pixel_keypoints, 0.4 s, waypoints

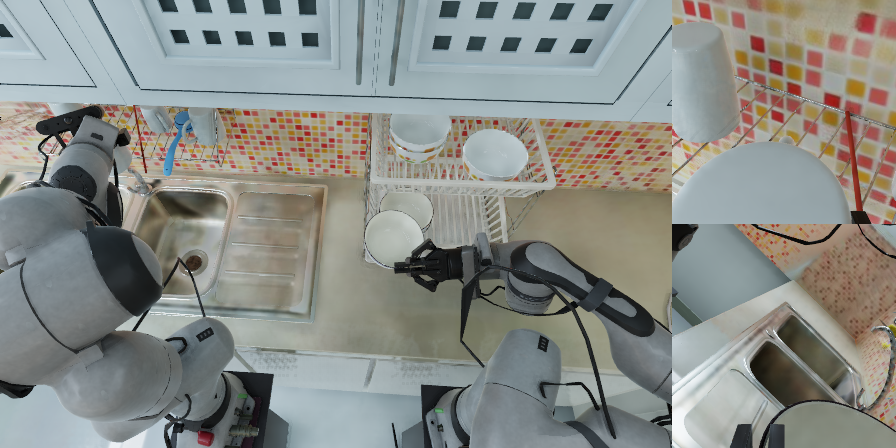R 156 107 964, -99 9 14, -11 -98 -18, 11. L -573 -209 956, -36 -42 83, 91 -37 21, 80. Camera 1105, -2 -52 -85

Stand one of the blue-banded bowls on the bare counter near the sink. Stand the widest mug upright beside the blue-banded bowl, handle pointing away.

R582606556540634548537623553 L281428443302418459278434465
